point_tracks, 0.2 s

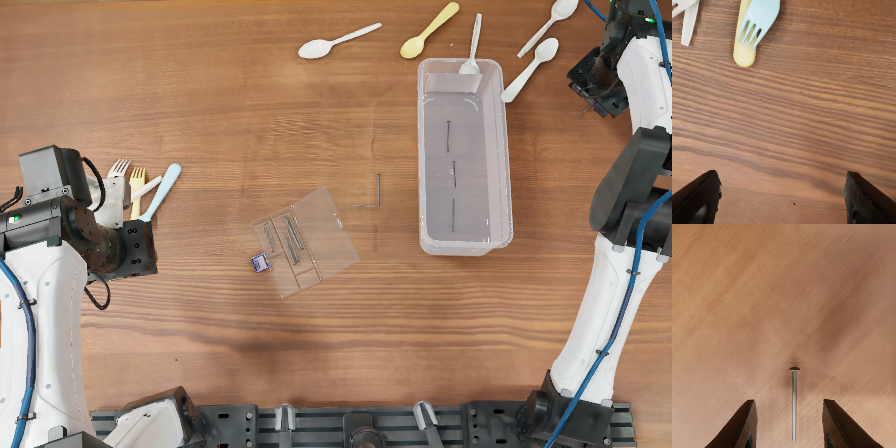R 440 -214 975, 22 11 97, 65 72 -22, 32. L -283 47 779, -2 15 99, 99 -17 5, 60. Camera 901, -1 -30 -95
0: (611.7, 73.4, 0.858)
1: (582.6, 88.8, 0.980)
2: (605.4, 109.2, 0.969)
10: (93.7, 248.7, 0.660)
11: (157.9, 253.4, 0.781)
12: (99.5, 263.2, 0.777)

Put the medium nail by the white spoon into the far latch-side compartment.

0: (605.3, 81.7, 0.877)
1: (574.9, 98.5, 1.000)
2: (597.9, 118.1, 0.988)
10: (93.5, 248.8, 0.660)
11: (158.0, 253.4, 0.780)
12: (99.0, 263.4, 0.777)
